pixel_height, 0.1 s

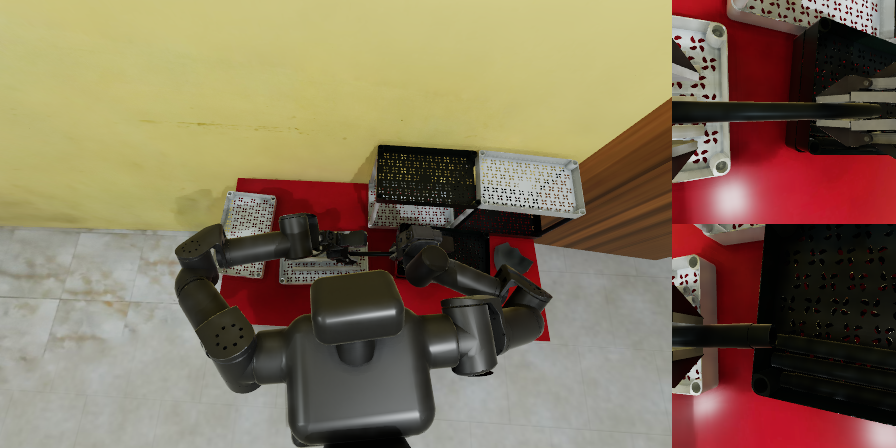R 184 1140 266, -26 97 0, -1 -1 -100, 17. L 42 1148 269, 53 85 -2, -3 0 -100, 45. Camera 1290, -1 95 31, 100 1 0

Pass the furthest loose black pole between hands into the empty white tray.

R395254150500500500483 L353253141500501500455
